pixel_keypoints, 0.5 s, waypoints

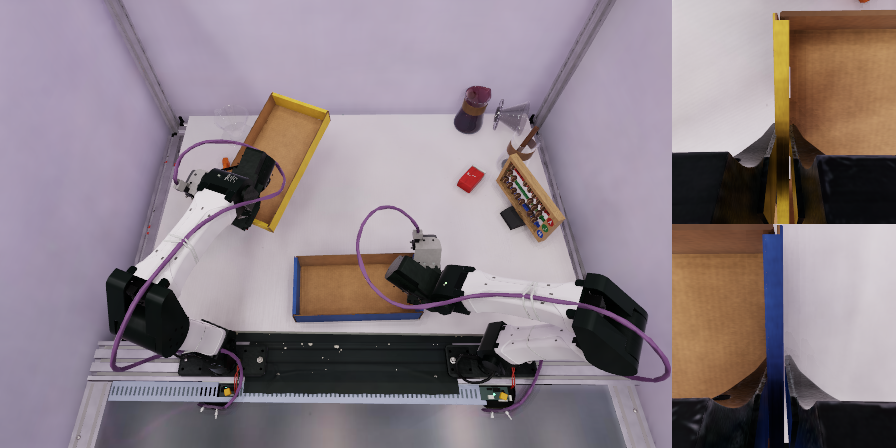R 197 158 976, 1 -12 99, 100 -2 -1, 8. L -222 -18 934, -44 2 90, 41 -89 22, 8. Camera 966, -2 -49 -87

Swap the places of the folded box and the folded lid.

R590621503576597503584597503 L426469525417467523412476525
